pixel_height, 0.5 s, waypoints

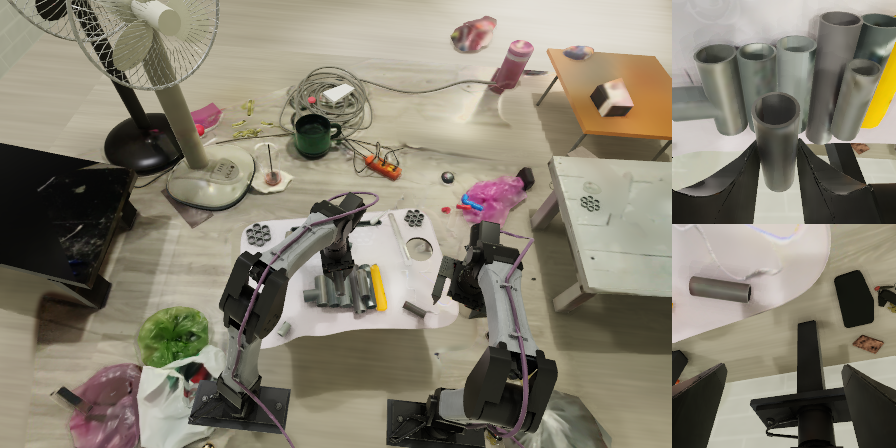R 309 858 330, 3 99 15, 92 3 -38, 86. L 27 892 424, 6 99 9, 99 -7 13, 26. Camera 985, 2 84 55, 100 -2 0

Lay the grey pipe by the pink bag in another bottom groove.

R454306128500500500501 L339279074496502502474
